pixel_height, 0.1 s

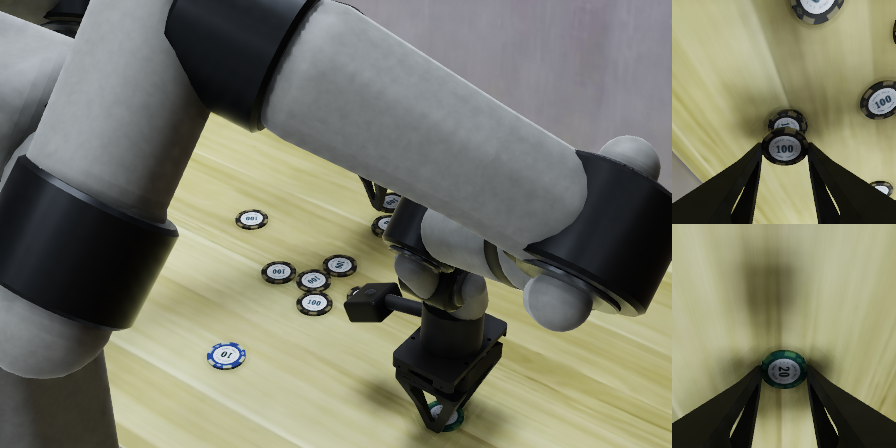R 106 756 770, 0 100 1, 60 -1 80, 39. L 65 719 1089, 3 100 2, -83 4 -55, 39. Camera 768, 0 57 82, 100 0 0

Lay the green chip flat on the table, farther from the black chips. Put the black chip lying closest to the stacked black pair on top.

R446405018500500501494 L391195049500500500494
